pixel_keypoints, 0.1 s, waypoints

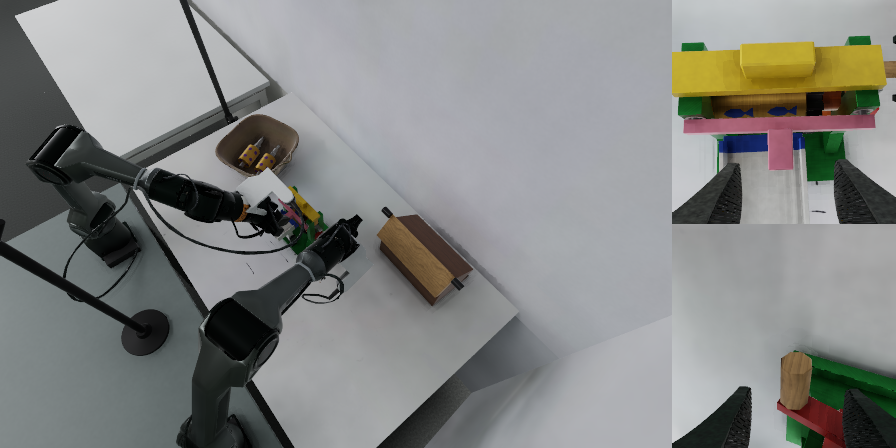R 3 35 927, 1 0 100, -70 71 1, 46. L -134 -21 869, 46 9 88, 64 65 -40, 46. Camera 902, -1 -50 -86

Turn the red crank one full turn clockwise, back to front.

R502526459511511465493537464 L402475486447501487428471490
